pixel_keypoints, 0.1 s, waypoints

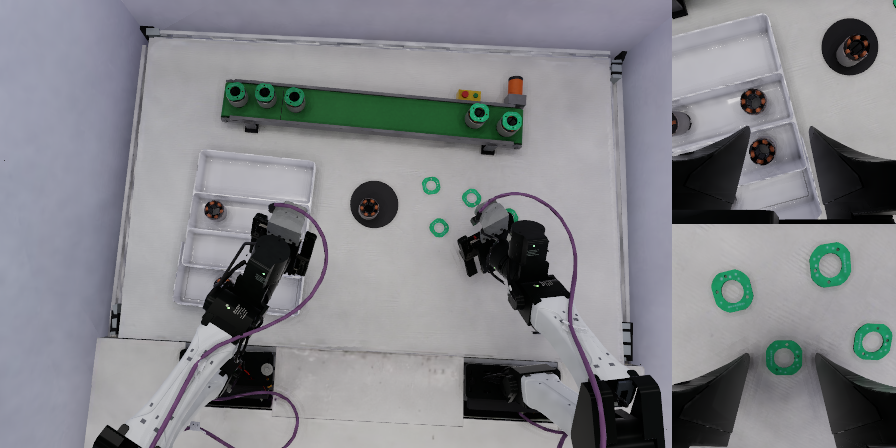R 310 43 1051, -30 -45 84, 88 -46 7, 72. L -92 25 948, 28 -61 74, 93 36 -6, 66. Camera 1064, 0 -15 -99

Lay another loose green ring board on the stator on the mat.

R672571499622542500656515500 L417591517460541517425518516
